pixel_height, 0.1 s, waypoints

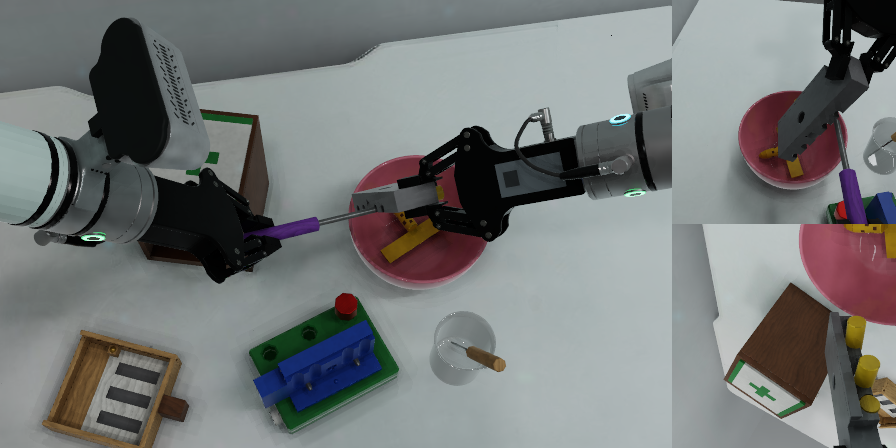R 67 588 307, -85 51 7, 23 49 -84, 18. L -61 598 276, 57 80 19, 32 0 -95, 12. Camera 806, 0 90 43, 100 0 0

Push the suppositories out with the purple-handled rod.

R418196218499501501482 L272234209500499501488
